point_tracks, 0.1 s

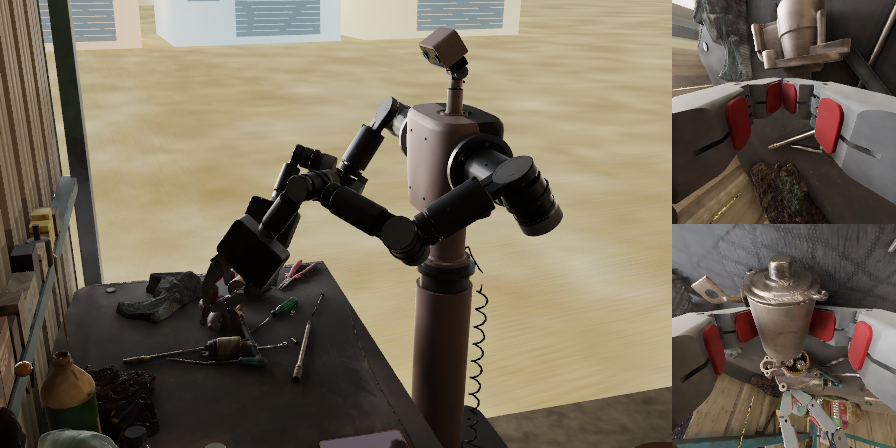R -258 185 1934, -35 92 -16, 92 31 -25, 37. L -301 202 1721, -54 67 52, 72 68 -12, 11. Base. Camera 856, 0 -94 -34
0: (258.3, 250.9, 1.954)
1: (233.0, 288.0, 1.941)
2: (251.2, 294.8, 1.927)
10: (235.7, 275.8, 1.659)
11: (217.4, 311.0, 1.719)
12: (208.5, 302.2, 1.723)
base: (0.000, 0.000, 0.000)

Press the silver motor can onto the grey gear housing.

0: (258.3, 250.5, 1.954)
1: (232.7, 287.4, 1.942)
2: (251.5, 294.5, 1.927)
10: (235.7, 275.8, 1.658)
11: (217.3, 311.1, 1.719)
12: (208.5, 302.3, 1.722)
